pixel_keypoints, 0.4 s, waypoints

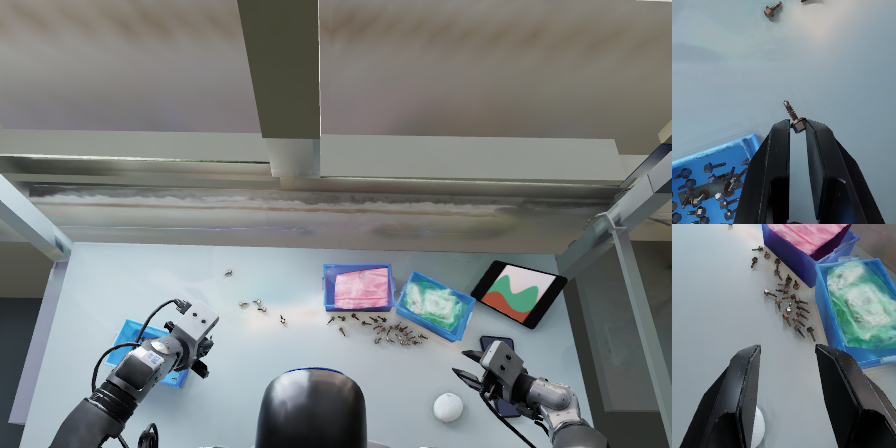R 224 246 889, -70 -18 69, 58 -71 40, 32. L -241 223 943, 25 8 96, 81 53 -25, 9. Camera 1031, 2 -45 -89

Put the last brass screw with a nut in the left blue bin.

R691749500620723501632691499 L293696483337679489328671485
